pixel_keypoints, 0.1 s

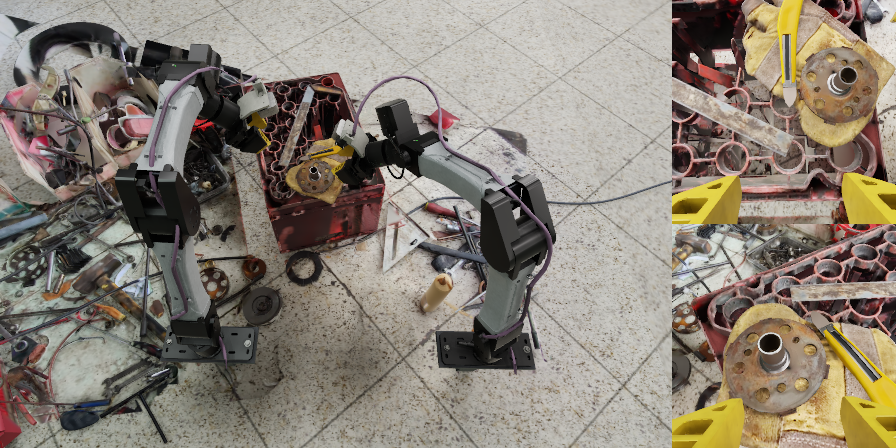R 9 -145 940, -79 6 62, 27 -86 43, 50. L -166 -205 910, 60 22 77, 24 86 -44, 51. Camera 836, 0 -48 -88

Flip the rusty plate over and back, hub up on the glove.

R545393497498423495504390492 L386331501431383501427351498
